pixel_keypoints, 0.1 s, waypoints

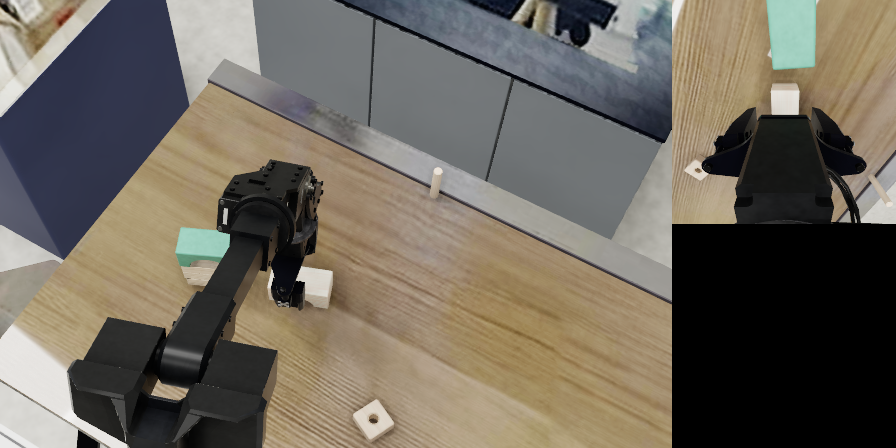R -38 45 888, 0 49 87, 17 -86 48, 55. Camera 841, 0 -50 -87

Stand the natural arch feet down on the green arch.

R458473499455623498470513501
